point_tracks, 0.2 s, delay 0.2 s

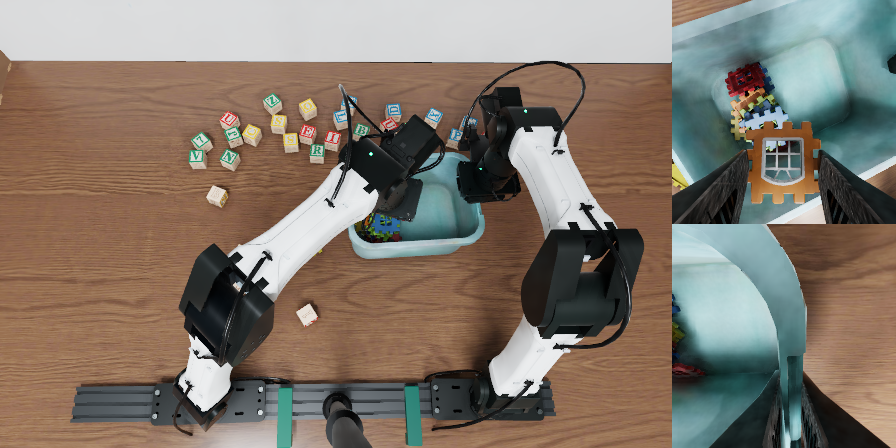R 265 -50 865, -3 36 93, 100 -6 5, 13. L 103 -39 804, 23 12 96, 94 24 -26, 49. Camera 893, 2 -35 -94
0: (496.0, 168.2, 0.753)
1: (465.2, 198.3, 0.865)
2: (482.0, 197.4, 0.866)
10: (384.6, 189.4, 0.688)
11: (412.3, 206.8, 0.795)
12: (374.7, 197.9, 0.813)

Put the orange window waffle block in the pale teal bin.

0: (496.0, 168.3, 0.753)
1: (467.1, 198.3, 0.864)
2: (480.2, 197.6, 0.866)
10: (382.8, 188.9, 0.689)
11: (406.1, 205.1, 0.799)
12: (374.8, 198.3, 0.812)
